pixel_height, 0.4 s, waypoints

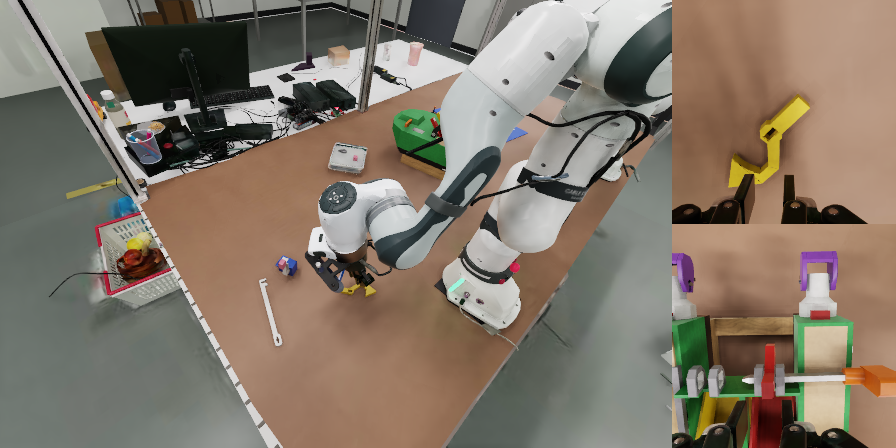R 555 516 1024, -3 100 3, -58 1 -81, 28. L 102 684 429, 20 97 15, -60 0 80, 24. Camera 752, 5 74 67, 100 -7 0

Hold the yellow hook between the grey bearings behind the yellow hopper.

R473122236500500500501 L356285017501504499499
